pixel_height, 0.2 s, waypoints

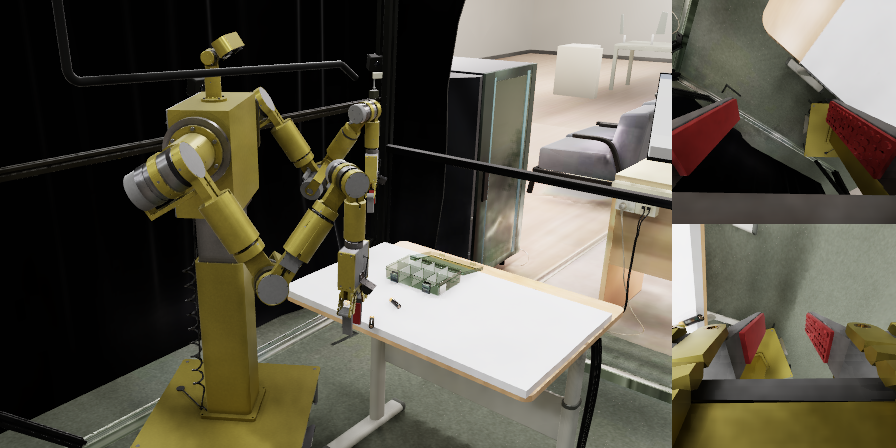R 38 757 1389, -1 100 3, -40 2 -92, 45. L 124 746 2209, 1 100 1, -11 1 -99, 83. Camera 861, 0 34 94, 100 0 0

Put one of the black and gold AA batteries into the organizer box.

R356317100505533500503 L371208115500500500500
